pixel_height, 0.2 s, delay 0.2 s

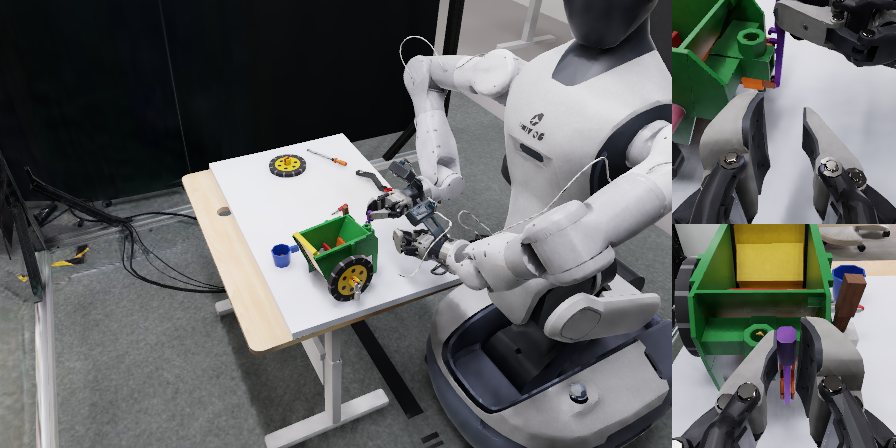R 89 840 1073, -84 4 -54, -53 7 84, 11. L 156 850 1003, -68 22 70, 72 -2 70, 19. Camera 971, 0 63 78, 100 0 0

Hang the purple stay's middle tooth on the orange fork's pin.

R367215133508498488489 L399235121500500500499
